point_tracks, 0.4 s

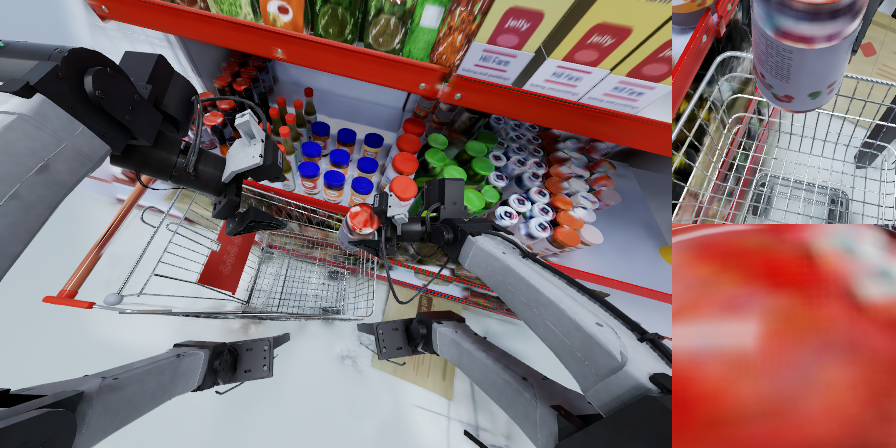R 47 10 445, -94 -2 33, 17 -89 43, 71. L -101 -44 340, 68 24 69, 12 90 -43, 97. Camera 555, 6 -45 -89
0: (413.0, 229.9, 0.405)
1: (354.1, 247.3, 0.425)
2: (358.9, 211.4, 0.464)
10: (197.9, 169.2, 0.258)
11: (277.8, 229.3, 0.315)
12: (278.6, 172.9, 0.365)

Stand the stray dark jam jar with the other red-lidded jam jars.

0: (372.3, 213.3, 0.425)
1: (321.9, 235.3, 0.440)
2: (320.4, 216.1, 0.462)
10: (197.9, 169.2, 0.258)
11: (277.8, 229.6, 0.315)
12: (278.6, 172.8, 0.366)
